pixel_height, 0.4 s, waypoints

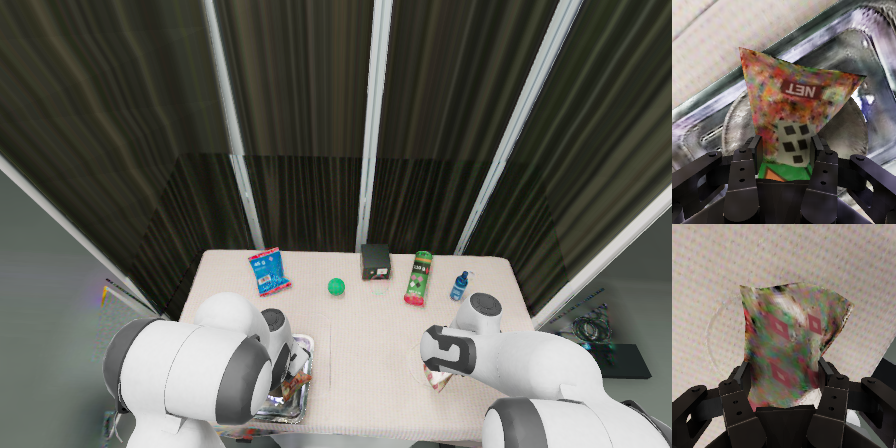R 350 1036 405, 1 100 0, 43 0 -90, 56. L -141 1111 401, 0 100 0, -59 0 -81, 40. Camera 1149, 1 74 67, 100 -2 0

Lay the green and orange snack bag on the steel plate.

R449360113500500500499 L283370037500500500503
